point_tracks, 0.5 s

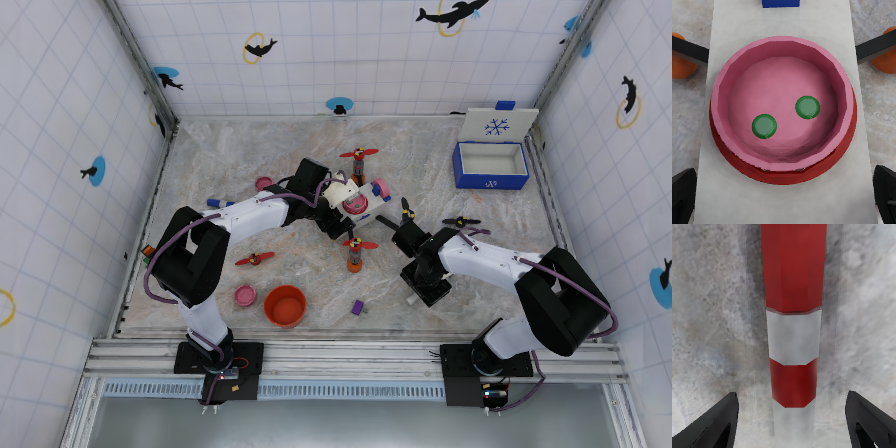R 208 167 969, 3 49 87, 60 69 -41, 56. L 15 -29 1002, 57 9 82, 50 75 -43, 92. Camera 950, -2 -49 -87
0: (429.1, 272.6, 0.865)
1: (409.9, 280.0, 0.985)
2: (431.1, 303.2, 0.954)
10: (313.1, 206.5, 0.904)
11: (353.4, 229.2, 0.978)
12: (331.2, 196.7, 1.026)

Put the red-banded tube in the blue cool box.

0: (428.6, 273.8, 0.867)
1: (409.2, 280.7, 0.987)
2: (430.5, 304.1, 0.956)
10: (312.8, 207.1, 0.905)
11: (353.0, 229.9, 0.979)
12: (330.8, 197.4, 1.028)
